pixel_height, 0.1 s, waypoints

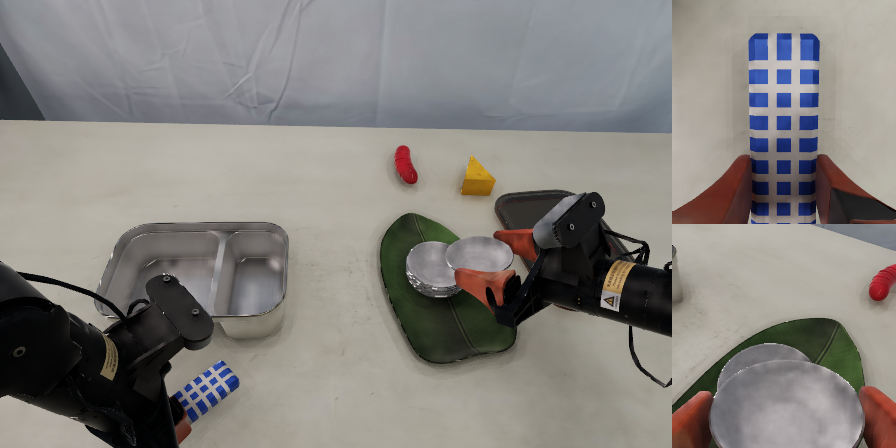R 185 402 351, -64 43 64, 71 1 70, 78. L -152 435 176, 17 97 15, 69 -1 -72, 33. Camera 485, 1 70 71, 100 -2 0

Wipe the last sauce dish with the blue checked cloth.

R484258084500499500488 L166417050500500500487
